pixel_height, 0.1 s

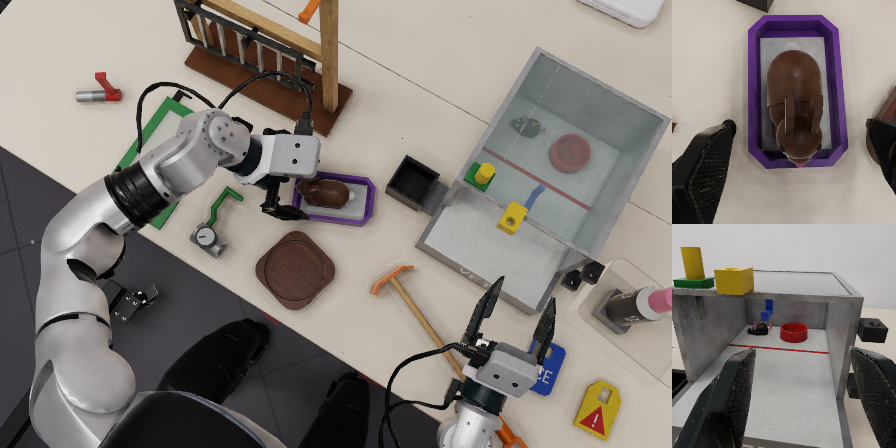R 215 711 87, 41 -11 90, 91 -3 -42, 56. L -39 803 245, 62 77 -11, -14 -2 -99, 77. Camera 849, 0 97 24, 100 0 0

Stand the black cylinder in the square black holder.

R562309129490503506501 L307185049499499498499
